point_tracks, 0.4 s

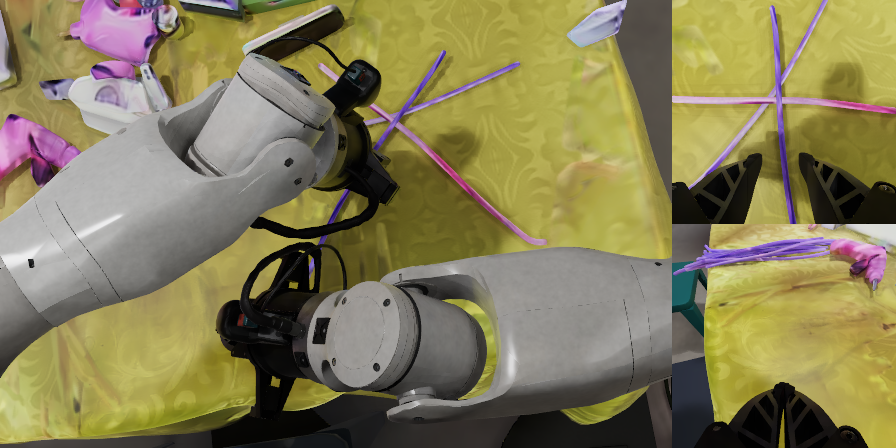R -101 103 801, -64 6 76, 17 -96 21, 0. L 22 -70 852, 34 -2 94, 76 60 -27, 30. Camera 847, -12 -24 -96
0: (307.7, 337.4, 0.710)
1: (228.0, 342.1, 0.799)
2: (232.1, 321.3, 0.803)
10: (314.7, 147.0, 0.739)
11: (376.9, 169.5, 0.845)
12: (339.6, 141.2, 0.859)

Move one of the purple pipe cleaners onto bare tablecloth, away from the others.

0: (307.9, 337.4, 0.710)
1: (228.2, 342.0, 0.799)
2: (232.3, 321.3, 0.804)
10: (327.5, 146.0, 0.747)
11: (380.4, 169.7, 0.856)
12: (341.2, 145.0, 0.868)
